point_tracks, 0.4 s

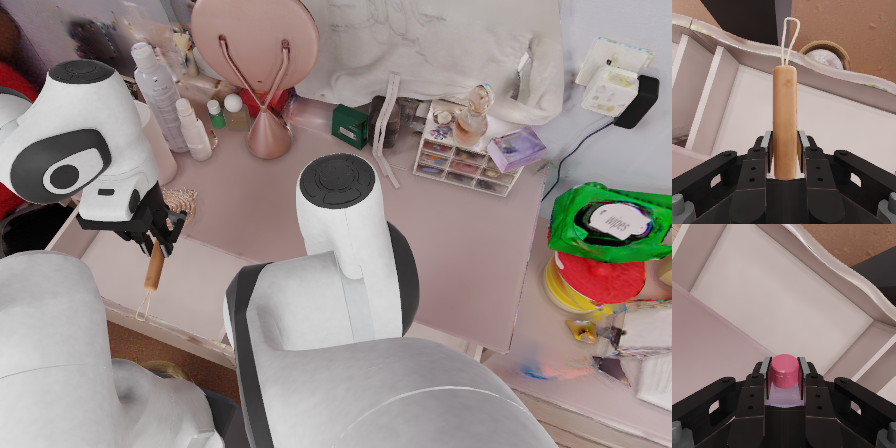R 20 106 723, 6 45 89, -96 26 -7, 23. L -301 38 803, -1 66 75, -100 -4 2, 21. Camera 951, 0 -48 -88
0: (345.9, 264.6, 0.616)
1: (362.5, 290.3, 0.725)
2: (335.5, 298.0, 0.722)
10: (135.6, 196.1, 0.713)
11: (144.9, 245.9, 0.804)
12: (169.2, 246.9, 0.803)

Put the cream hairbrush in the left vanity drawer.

0: (351.5, 333.9, 0.587)
1: (363.9, 358.1, 0.690)
2: (350.4, 360.8, 0.690)
10: (124.8, 202.1, 0.708)
11: (148.2, 253.1, 0.797)
12: (160.4, 249.3, 0.800)
